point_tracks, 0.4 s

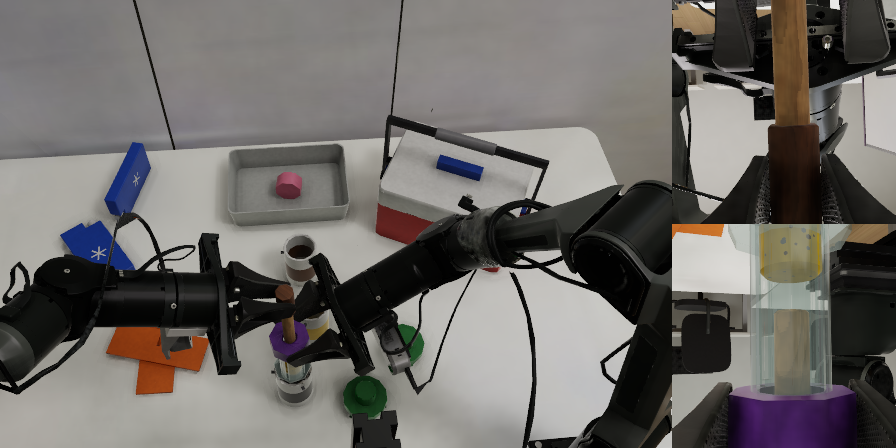R -53 143 834, -84 51 17, 35 76 -55, 46. L -62 85 747, 89 6 45, -24 -79 57, 20. Camera 919, 0 -59 -81
0: (375.8, 292.1, 0.813)
1: (284.9, 317.9, 0.852)
2: (301.6, 363.4, 0.816)
10: (171.3, 300.4, 0.694)
11: (276.5, 285.8, 0.759)
12: (283.2, 316.5, 0.736)

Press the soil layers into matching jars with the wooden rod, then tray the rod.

0: (376.0, 290.9, 0.812)
1: (290.3, 331.4, 0.838)
2: (295.3, 345.3, 0.827)
10: (175.2, 310.4, 0.711)
11: (279.1, 302.6, 0.771)
12: (282.5, 317.8, 0.760)
